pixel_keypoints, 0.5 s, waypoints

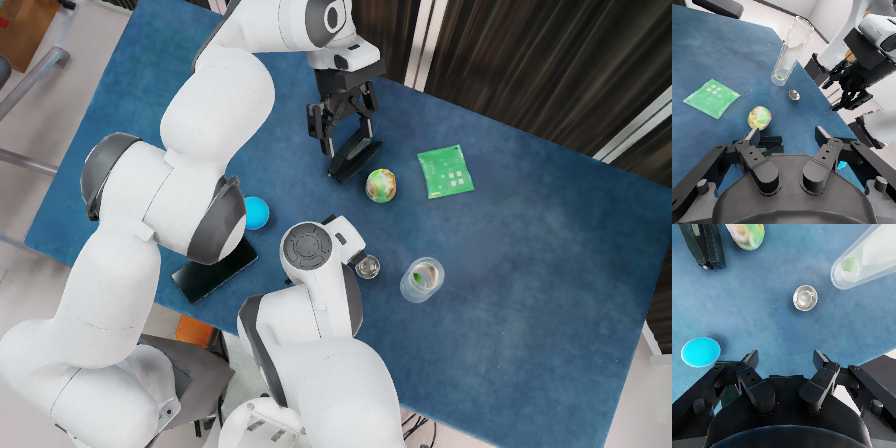R -36 95 1388, 1 19 98, 62 77 -16, 85. L 22 -146 1389, 16 86 48, -75 43 -51, 85. Camera 1473, -1 -19 -98

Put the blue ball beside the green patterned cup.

R431487484420472486455544485 L439245481431358485463319497
